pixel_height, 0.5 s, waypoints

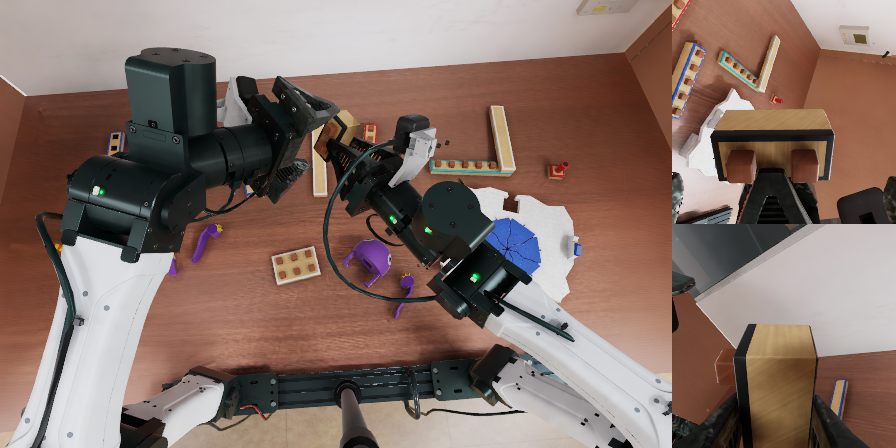R 10 430 260, -62 3 79, 67 54 51, 31. L -30 401 254, 68 53 51, 42 -85 33, 92. Camera 786, 0 95 32, 100 0 0

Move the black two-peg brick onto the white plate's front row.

R344145357500500500469 L332135356496494501501
